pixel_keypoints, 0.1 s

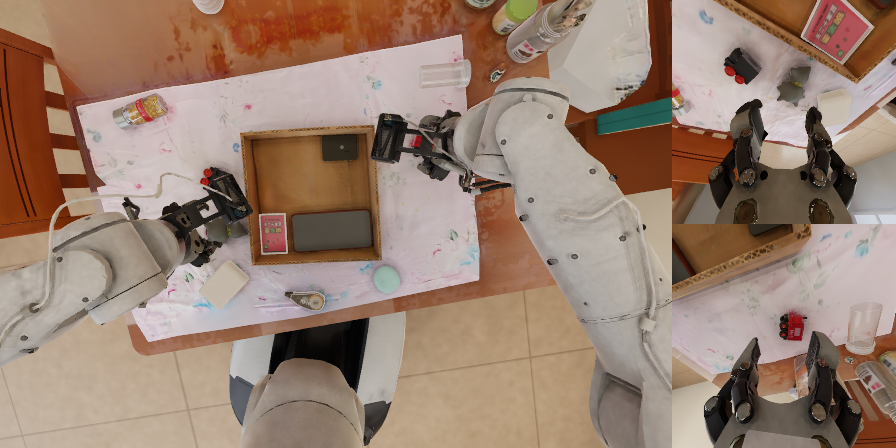R 163 -136 605, -16 -16 97, 19 -97 -12, 65. L -235 8 603, 3 -15 99, 48 87 12, 56. Camera 706, 0 13 -99

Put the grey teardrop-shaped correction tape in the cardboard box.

R636372514592416511606342510 L356554513394555510378502511
